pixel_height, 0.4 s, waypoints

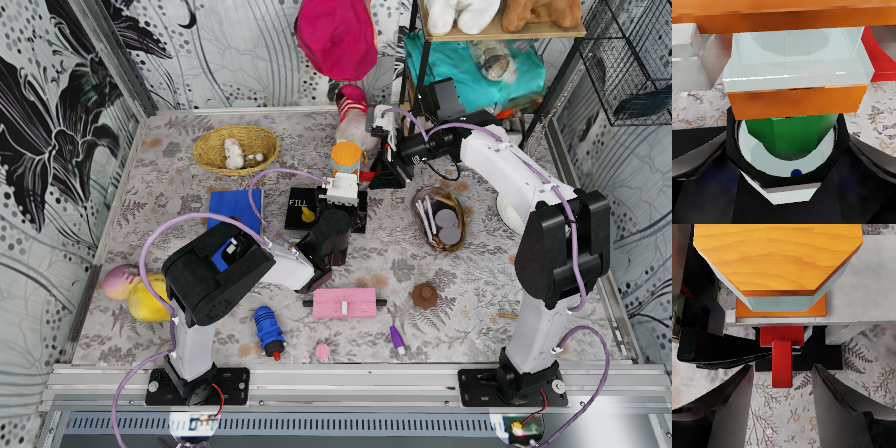R 55 672 505, -86 51 7, 9 1 100, 40. L -1 747 516, 17 5 98, 99 0 -17, 56. Camera 852, -3 86 50, 100 3 0

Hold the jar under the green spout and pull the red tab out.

R388166215501500500499 L346202081500500501459
